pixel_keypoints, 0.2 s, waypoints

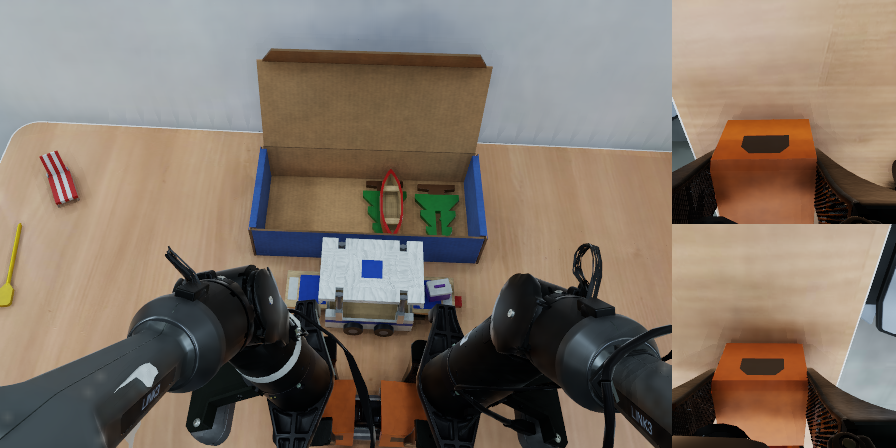R 82 188 626, -31 53 79, -3 83 -56, 53. L -13 186 629, 30 56 78, 6 -82 57, 53. Camera 655, 0 -56 -83

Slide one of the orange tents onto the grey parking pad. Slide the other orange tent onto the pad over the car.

R631717502574753484574801521 L452705502496748485495794522
